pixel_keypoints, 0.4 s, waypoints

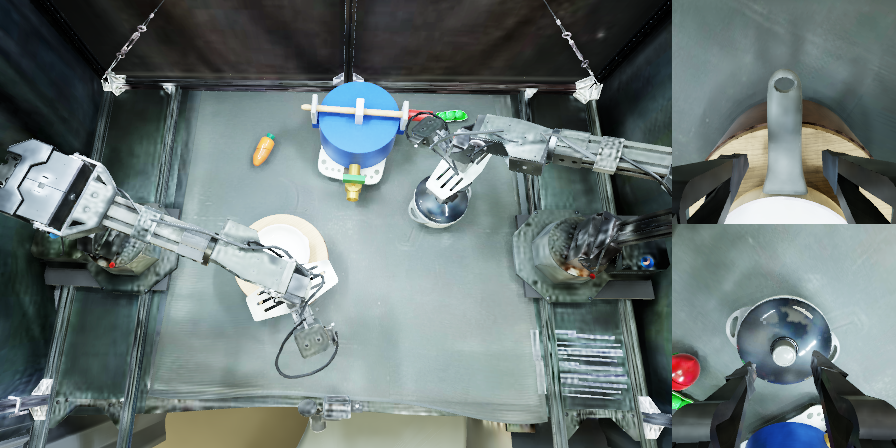R 236 -68 854, 2 30 95, -72 67 -19, 46. L -73 129 792, 2 29 96, -90 42 -11, 50. Camera 924, 0 -29 -96

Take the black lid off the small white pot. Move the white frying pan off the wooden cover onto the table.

R627415536621439530602466532 L455586531447612527477590527
